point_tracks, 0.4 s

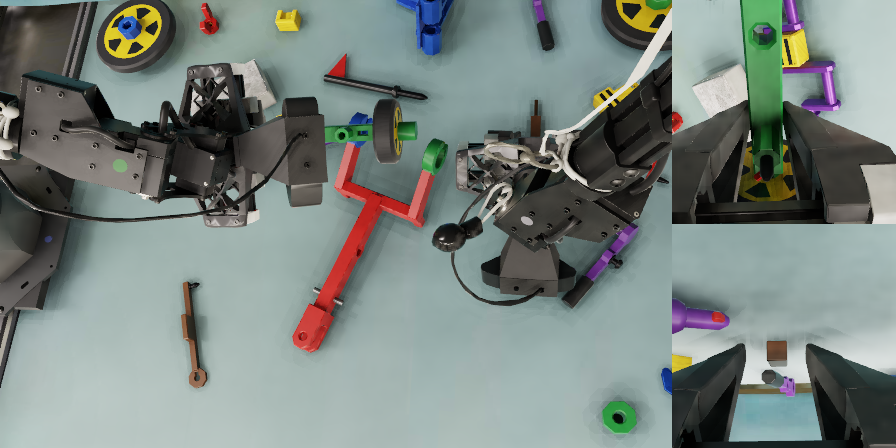R 219 -90 742, 29 -41 87, -95 -4 30, 32. L -85 -91 711, 27 -23 93, 7 97 22, 16. Camera 707, -27 -36 -89
0: (532.1, 180.5, 0.638)
1: (560.9, 142.0, 0.735)
2: (511.4, 141.8, 0.750)
10: (202.8, 153.0, 0.599)
11: (256.5, 154.6, 0.715)
12: (253.2, 120.6, 0.707)

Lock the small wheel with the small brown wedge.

0: (532.3, 178.4, 0.643)
1: (560.6, 140.4, 0.739)
2: (512.5, 140.4, 0.755)
10: (203.0, 153.1, 0.599)
11: (255.9, 147.3, 0.713)
12: (254.0, 128.2, 0.709)
